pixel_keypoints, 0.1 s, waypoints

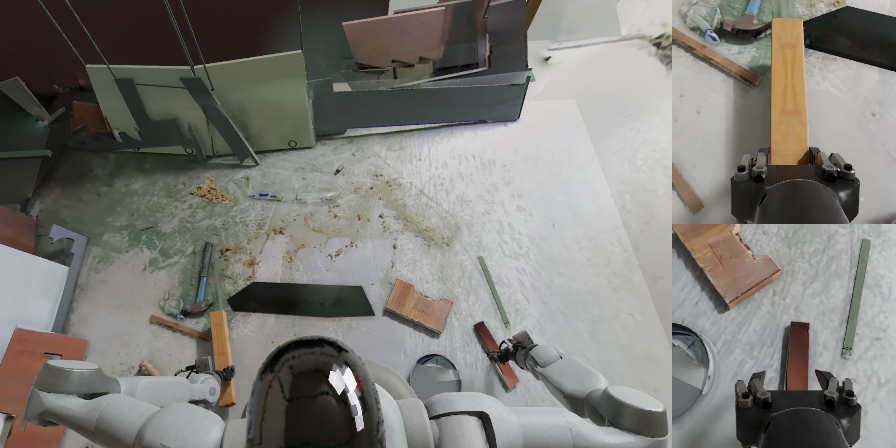R 532 412 1418, -11 14 98, 88 -45 16, 71. L -372 484 1408, -5 13 99, 98 -20 8, 48. Camera 1541, -1 -42 -91

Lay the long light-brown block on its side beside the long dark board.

R679693501648696500673674501 L380730499392716498385719501
